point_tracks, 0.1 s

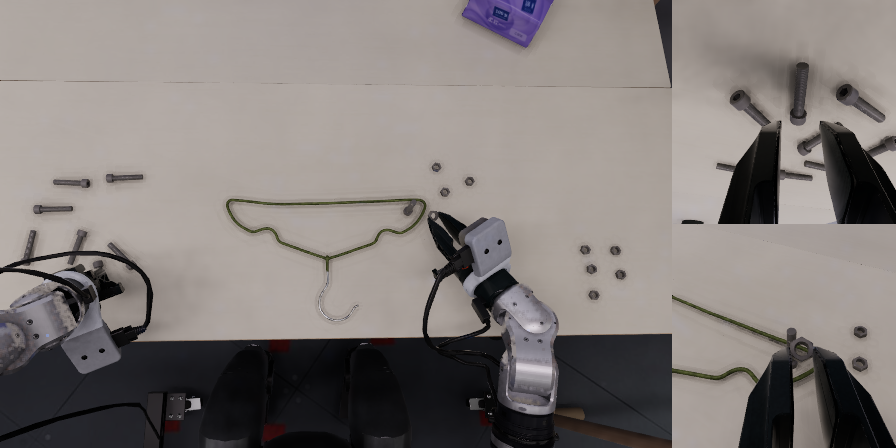R 137 -3 673, -49 -69 54, 86 -47 18, 12. L -321 75 664, -19 -9 98, -92 35 -15, 22. Camera 719, 5 -25 -97
0: (497.5, 289.6, 0.608)
1: (428.4, 227.7, 0.670)
2: (448.3, 216.4, 0.676)
10: (62.1, 302.6, 0.546)
11: (77.8, 286.6, 0.660)
12: (109.2, 274.9, 0.667)

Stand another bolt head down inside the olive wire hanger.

0: (492.2, 285.6, 0.613)
1: (427.8, 222.3, 0.675)
2: (440.0, 215.3, 0.679)
10: (62.3, 302.4, 0.546)
11: (77.9, 286.5, 0.660)
12: (109.3, 274.7, 0.667)
